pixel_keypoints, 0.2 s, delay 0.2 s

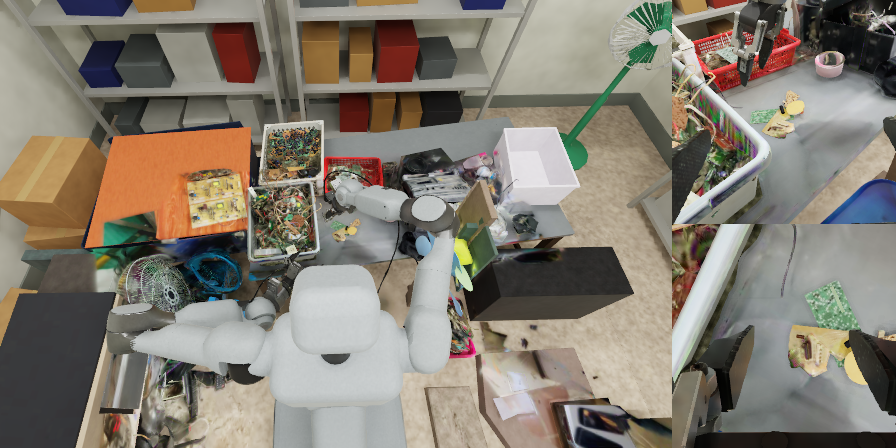R -14 -27 1485, -18 29 94, 83 -48 31, 61. L -90 127 1289, 50 -51 70, 85 45 -27, 99. Camera 1408, -1 -51 -86

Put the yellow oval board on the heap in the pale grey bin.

R519484525509505525520490522 L458580500490563499462538501
